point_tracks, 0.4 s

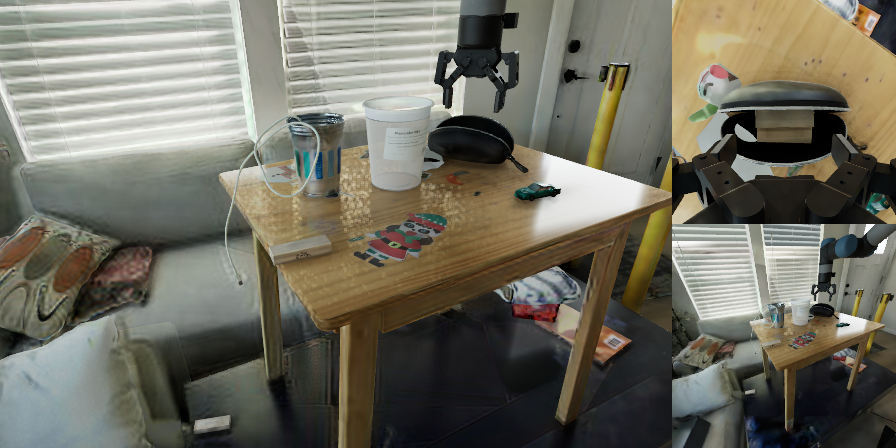R 258 -223 788, 4 89 46, 84 22 -50, 85. Camera 280, -4 -89 -46
0: (479.4, 37.4, 0.733)
1: (445.4, 104.5, 0.814)
2: (500.8, 108.7, 0.762)

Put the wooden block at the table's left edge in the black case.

0: (456.0, 6.8, 0.665)
1: (420.2, 84.1, 0.741)
2: (481.5, 85.6, 0.699)
